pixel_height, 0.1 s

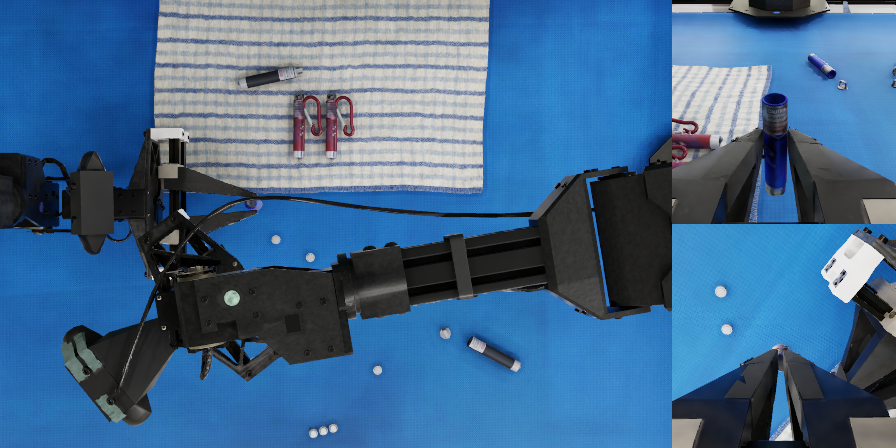R -104 734 -64, -9 100 -2, -60 -4 80, 1. L -85 783 18, 100 1 1, 1 0 -100, 12. Camera 860, 1 100 0, 100 -1 0

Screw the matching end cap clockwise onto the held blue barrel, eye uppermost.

R227246146497510498499 L245204077500500500488
